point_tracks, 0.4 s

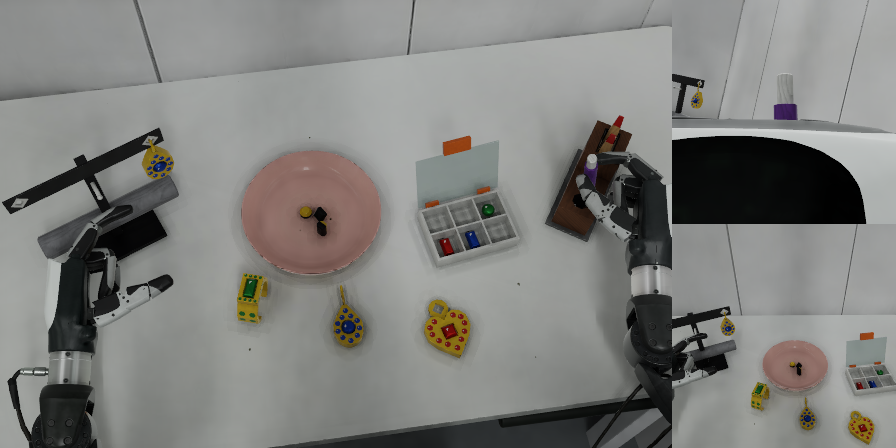R 323 -69 1076, -81 -57 -9, 56 -81 17, 14, tips -57 136 171, -53 173 165, -41 122 106, -58 127 97, -85 124 93. L -234 29 1015, 87 -48 12, -50 -85 20, 88, tips -4 97 189, -5 207 179, 5 124 115, 23 129 113, 45 130 116. Camera 1093, 0 -46 -89
0: (659.8, 224.1, 1.086)
1: (580.2, 181.4, 1.073)
2: (593.7, 160.0, 1.079)
3: (-0.057, 0.136, 0.171)
4: (-0.053, 0.173, 0.165)
5: (-0.041, 0.122, 0.106)
6: (-0.058, 0.127, 0.097)
7: (-0.085, 0.124, 0.093)
10: (53.9, 296.7, 1.000)
11: (123.7, 210.5, 1.026)
12: (164.0, 286.3, 1.005)
13: (-0.004, 0.097, 0.189)
14: (-0.005, 0.207, 0.179)
15: (0.005, 0.124, 0.115)
16: (0.023, 0.129, 0.113)
17: (0.045, 0.130, 0.116)

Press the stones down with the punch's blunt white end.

0: (660.2, 223.8, 1.091)
1: (587.2, 172.5, 1.076)
2: (594.9, 160.8, 1.081)
4: (-0.052, 0.172, 0.165)
10: (53.8, 296.5, 1.000)
11: (123.6, 210.0, 1.026)
12: (164.1, 286.6, 1.004)
